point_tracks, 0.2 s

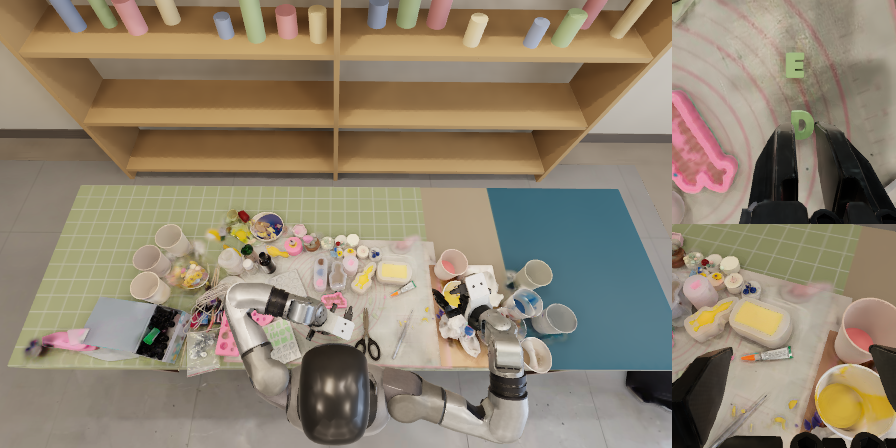R 282 154 837, -30 -38 87, 94 -28 20, 81. L -21 296 951, 22 55 81, -41 80 -43, 11. Camera 1024, 1 -45 -89
0: (483.1, 316.0, 0.732)
1: (432.0, 292.6, 0.827)
2: (467.7, 279.7, 0.847)
10: (317.4, 315.2, 0.854)
11: (326.1, 334.6, 0.944)
12: (330.9, 324.1, 0.958)

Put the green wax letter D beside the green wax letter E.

0: (483.0, 316.0, 0.732)
1: (431.9, 292.6, 0.826)
2: (467.6, 279.6, 0.847)
10: (319.7, 316.2, 0.865)
11: (329.1, 332.7, 0.958)
12: (332.1, 326.1, 0.967)
